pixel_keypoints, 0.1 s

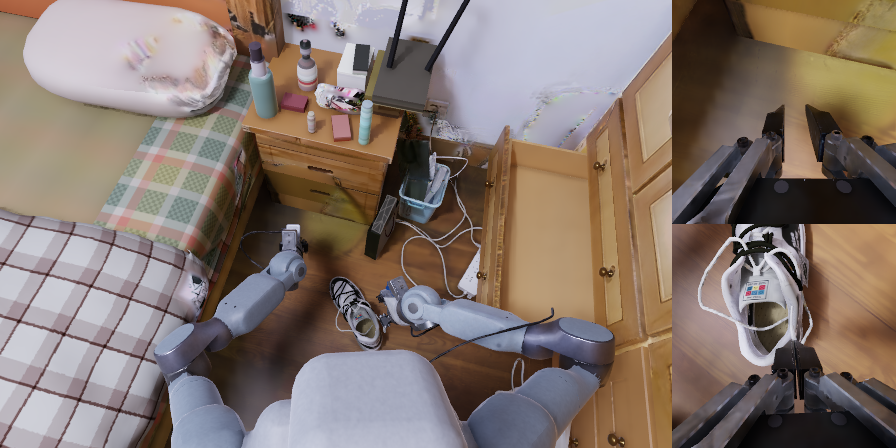R 148 306 1311, -22 36 91, 89 -31 34, 3. L -136 49 1439, -1 -25 97, 100 0 1, 20. Camera 1448, 1 -47 -88

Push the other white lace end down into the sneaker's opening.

R551639505538654503541651501 L458537500468521500453521500
